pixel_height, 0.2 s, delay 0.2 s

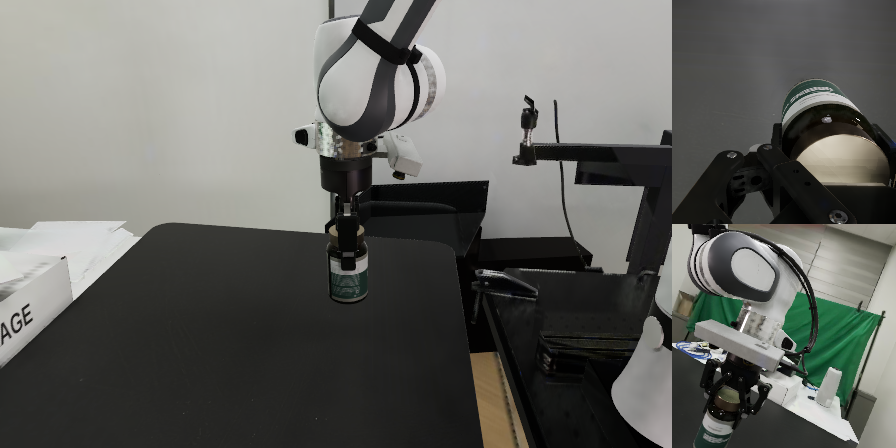R 19 382 725, 3 100 -1, -2 -1 -100, 65. Camera 521, 0 41 91, 100 0 0

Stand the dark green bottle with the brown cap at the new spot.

R344274144502501503460
